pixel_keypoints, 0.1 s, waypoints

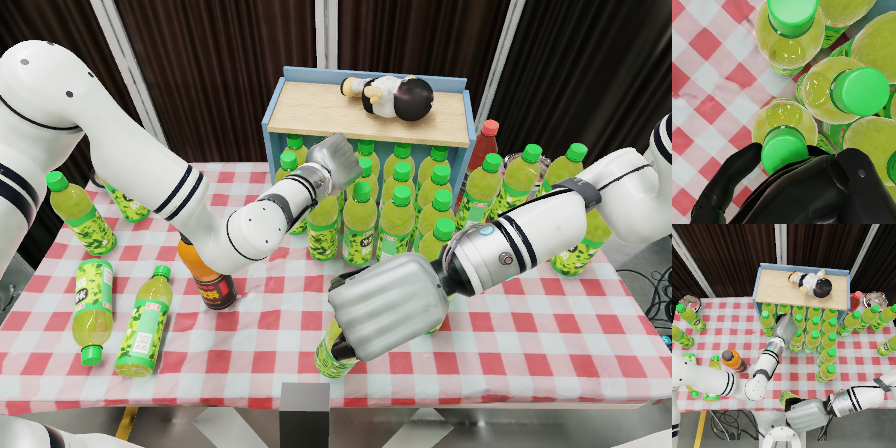R 28 121 487, -6 59 80, -79 46 -40, 29, tips -33 98 109, -52 122 132, -44 85 76, -55 85 59, -71 83 44. L -27 -66 719, -16 51 85, 72 -53 45, 30, tips 27 97 111, 49 123 134, 51 84 90, 60 82 69, 72 87 49. Camera 704, 0 -65 -76

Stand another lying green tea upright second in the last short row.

R534578501529643489516657512t500500501i500500500 L495377500499431507470461493t503496506i500506501
